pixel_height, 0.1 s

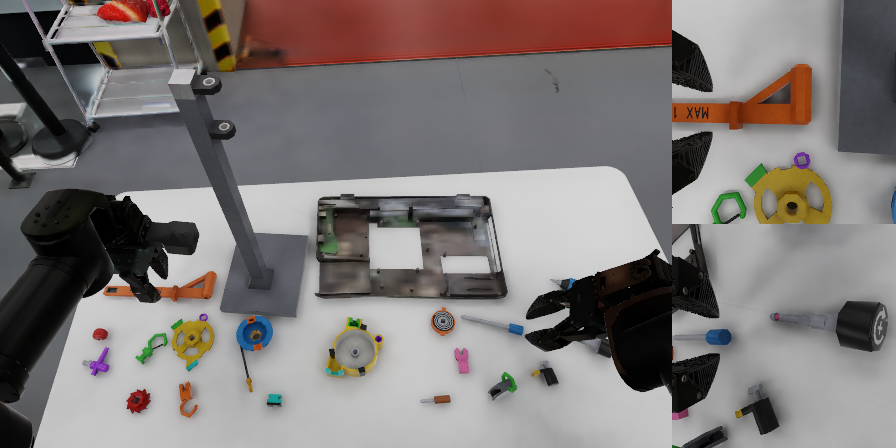R 306 812 321, -44 89 14, -31 0 -95, 35. L -391 811 419, -2 100 1, -7 1 -100, 38. Camera 845, -4 82 56, 100 5 0

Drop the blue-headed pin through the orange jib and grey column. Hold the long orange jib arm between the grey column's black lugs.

R525327025500500500499 L162289024499500500499
